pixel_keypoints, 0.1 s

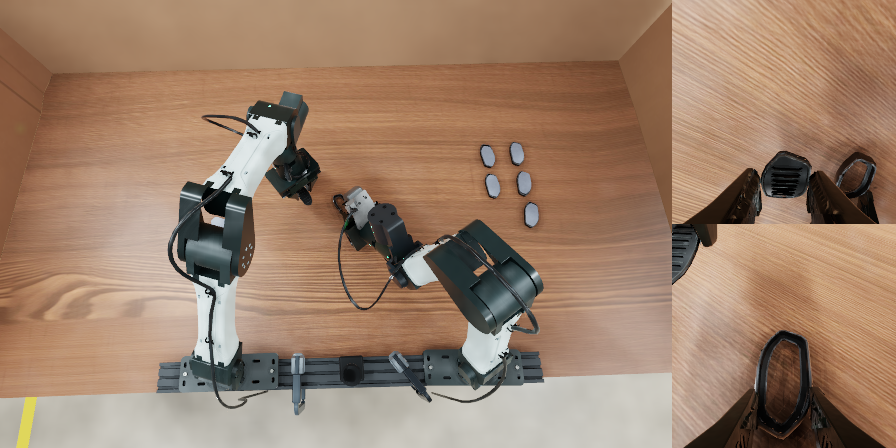R 30 -30 942, -52 -46 72, 77 -61 17, 30. L -77 -74 913, 18 45 88, 80 -59 14, 22. Camera 903, -4 -32 -95

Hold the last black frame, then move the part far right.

R541518505504489506519473505 L470401520491438516480452519
